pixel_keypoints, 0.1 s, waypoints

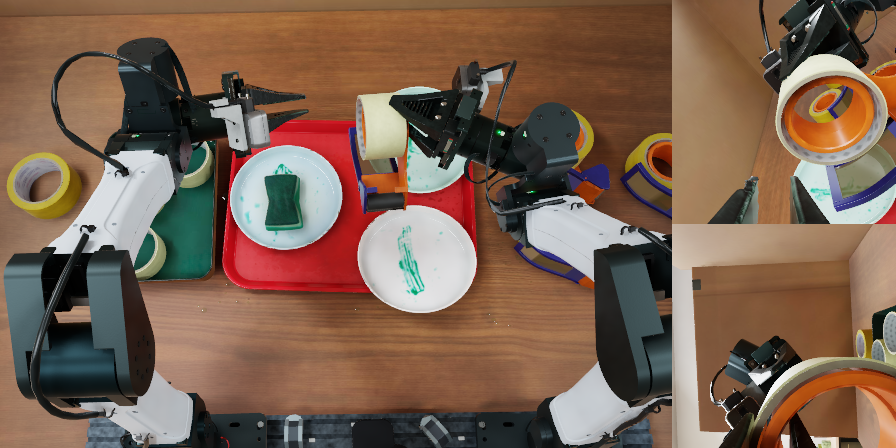R 82 -149 723, -92 -39 9, -6 36 93, 18. L -49 -151 721, 98 -16 14, 11 94 33, 16. Camera 890, -2 -33 -94

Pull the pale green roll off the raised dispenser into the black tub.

R652379499565320509562332487 L370343500466342499462305501
